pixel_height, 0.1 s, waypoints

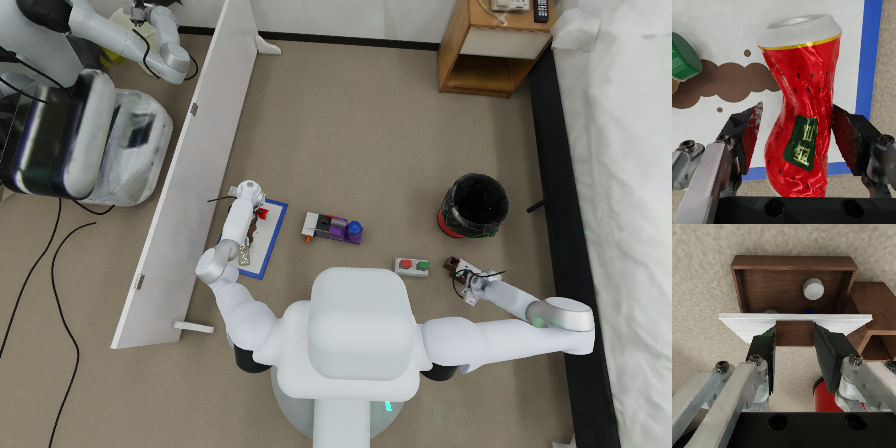R 603 1410 240, 20 93 30, -84 0 55, 28. L -379 1406 544, -16 98 12, 30 -7 95, 53. Camera 1491, 0 95 32, 100 0 0

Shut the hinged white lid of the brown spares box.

R464279054507499496498 L256212084501500500459
